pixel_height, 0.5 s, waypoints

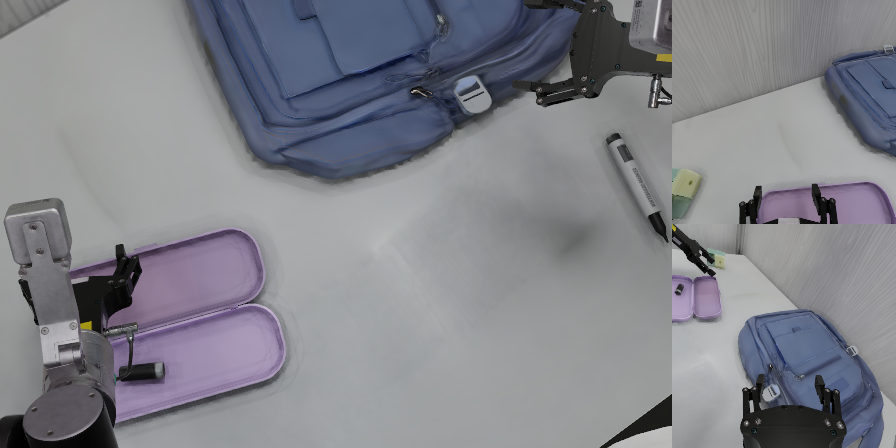R 186 790 418, -87 41 27, 13 -34 93, 69. L -245 878 227, -21 65 73, 97 6 23, 69. Camera 980, 0 96 29, 100 0 0

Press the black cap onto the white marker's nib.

R589097118526449460500 L122210092466553522500
